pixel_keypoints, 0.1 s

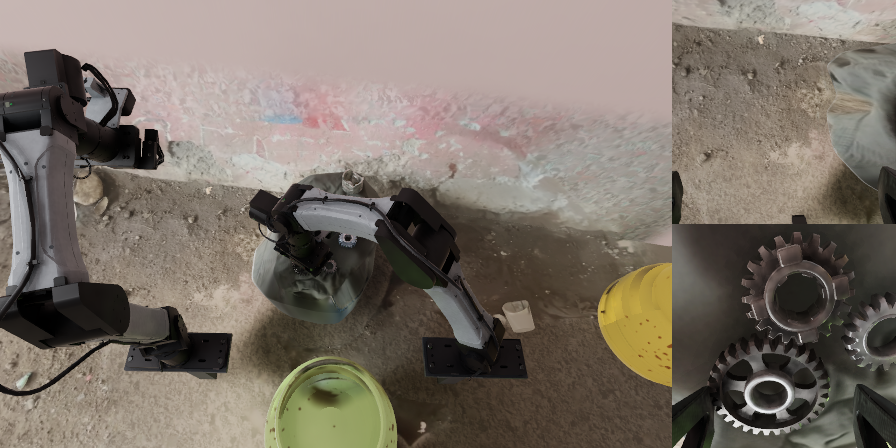R -71 90 937, 2 49 87, 81 50 -30, 70. L -368 -122 726, 1 3 100, 100 2 -1, 98. Camera 886, 1 -49 -87

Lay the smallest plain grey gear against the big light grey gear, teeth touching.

R463512469453537469481561477 L256375500
